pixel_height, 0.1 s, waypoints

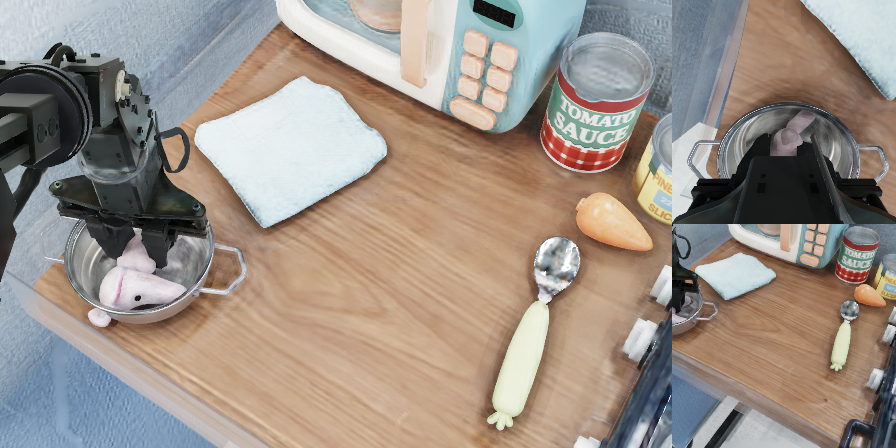R -135 547 347, 0 100 1, 98 0 -18, 18. Camera 574, 0 83 55, 100 0 0

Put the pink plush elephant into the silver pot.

R138245027498500500493
